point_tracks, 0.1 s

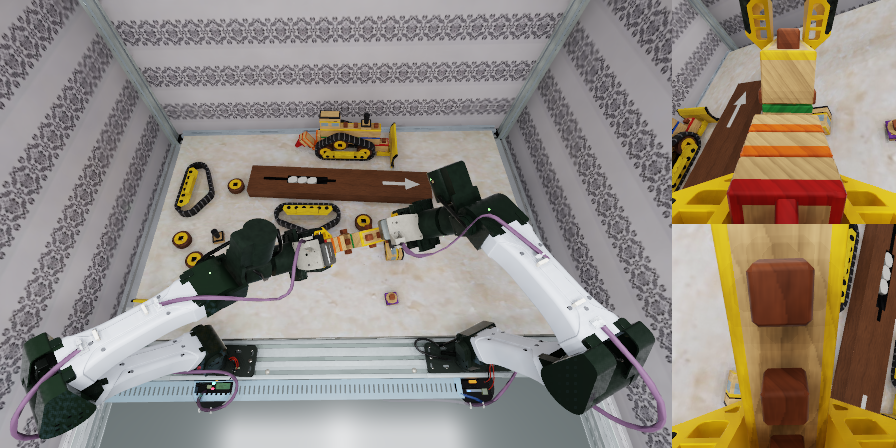R 139 13 727, -53 15 84, -22 -97 3, 31. L -16 47 681, 82 -18 54, 23 97 -2, 31. Camera 848, -1 -49 -87
0: (440.0, 221.9, 0.627)
1: (400.1, 241.0, 0.726)
2: (394.9, 218.9, 0.728)
10: (276.0, 260.2, 0.617)
11: (331.1, 258.1, 0.681)
12: (325.5, 234.6, 0.682)

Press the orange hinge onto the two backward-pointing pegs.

0: (440.0, 221.9, 0.627)
1: (398.6, 234.3, 0.727)
2: (396.6, 225.6, 0.728)
10: (278.5, 259.6, 0.622)
11: (331.0, 250.7, 0.688)
12: (328.8, 241.4, 0.688)
